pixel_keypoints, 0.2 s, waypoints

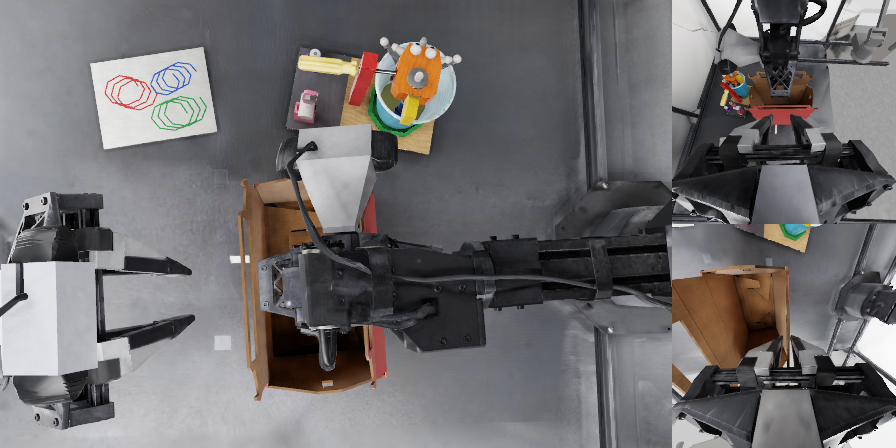R 30 48 616, 17 5 98, 98 -8 -17, 12. L -121 55 494, 69 -1 73, 8 99 -6, 29. Camera 867, 7 -6 -100

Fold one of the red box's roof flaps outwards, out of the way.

R515582503523576500544574503 L163638472338665471335558470
